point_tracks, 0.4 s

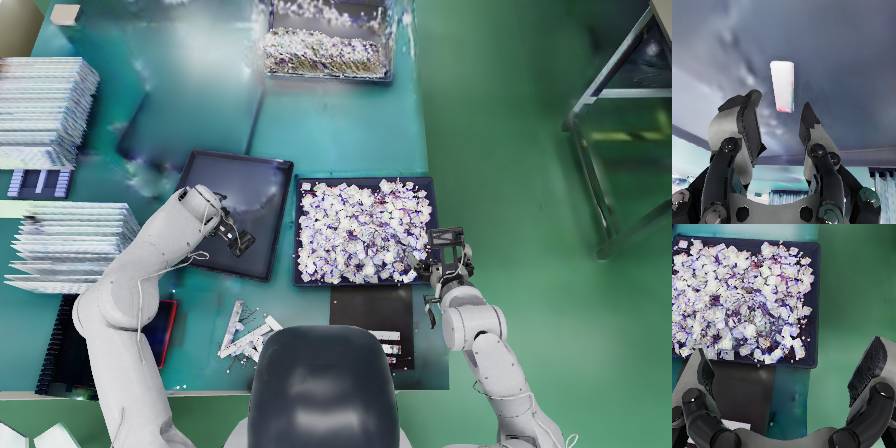R 227 64 1065, -11 -52 85, 99 -10 7, 121. L -324 9 1289, -3 16 99, -68 72 -14, 30. Camera 1220, 0 -41 -91
0: (452.7, 285.3, 0.963)
1: (405.6, 255.2, 1.061)
2: (466.1, 249.0, 1.070)
10: (207.6, 219.8, 1.170)
11: (211.7, 233.8, 1.285)
12: (224.8, 220.7, 1.292)

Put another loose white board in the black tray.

10: (205.3, 219.3, 1.120)
11: (209.8, 233.9, 1.235)
12: (223.6, 220.1, 1.242)
